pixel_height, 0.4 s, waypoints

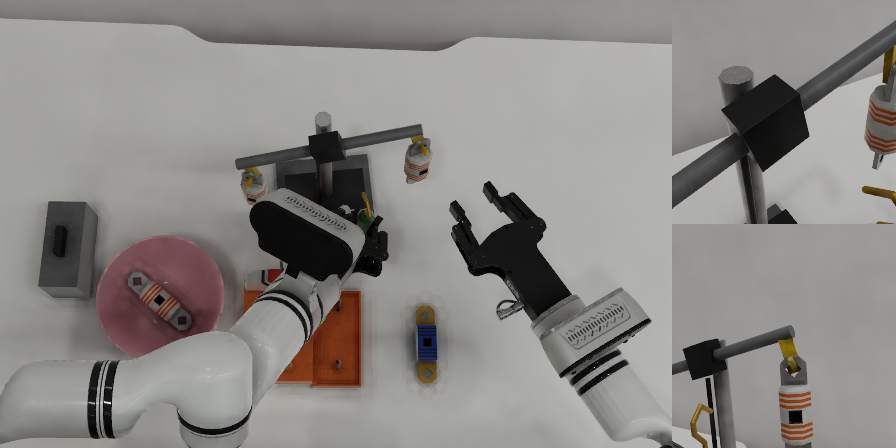R 149 869 301, -51 11 85, 86 0 51, 36. L 31 891 290, 38 65 65, 86 0 -50, 17. Camera 1057, 0 95 31, 100 0 0

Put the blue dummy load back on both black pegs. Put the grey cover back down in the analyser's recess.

R498211176494490495499 L415217144500494500483
